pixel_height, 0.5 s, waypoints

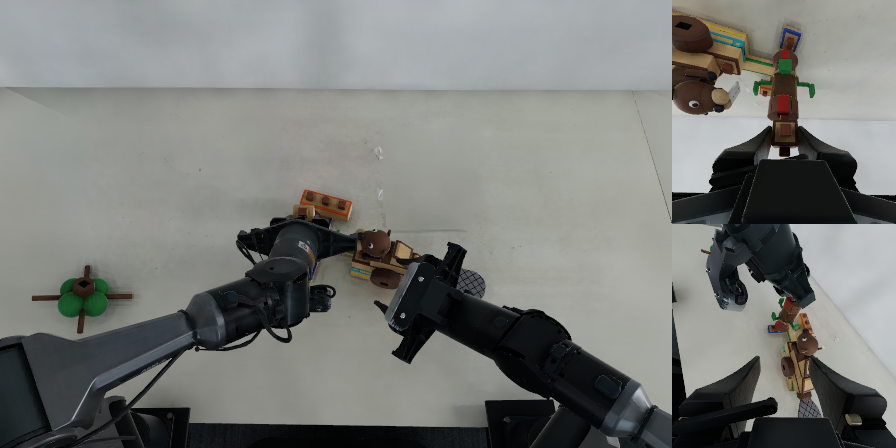R 81 646 200, -54 66 52, 48 -26 84, 60. L -52 659 300, 4 71 71, -100 1 4, 31. Camera 849, 0 91 42, 100 0 0

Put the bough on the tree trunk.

R395285202500500500500 L301218201497500500469
